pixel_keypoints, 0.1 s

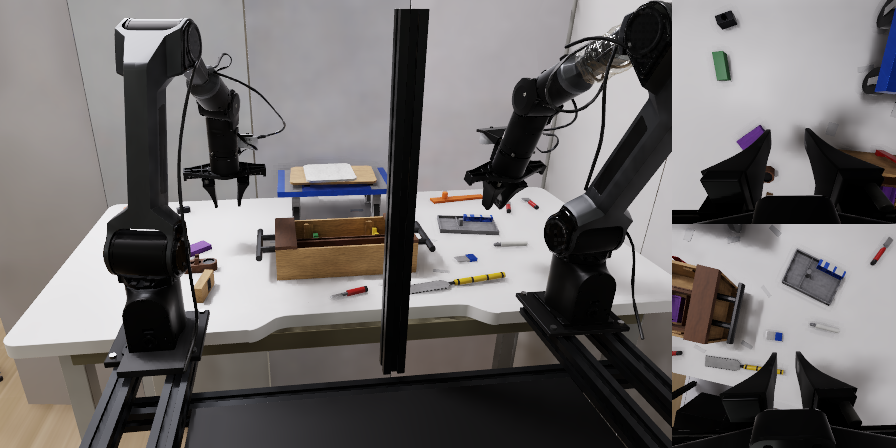R 298 -42 949, -12 74 66, 93 -15 34, 22. L -231 -50 1061, -7 79 61, 97 -7 21, 41. Camera 475, 0 -92 -40

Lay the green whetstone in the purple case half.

R678389500647470501664465499 L374395522394464523361468521
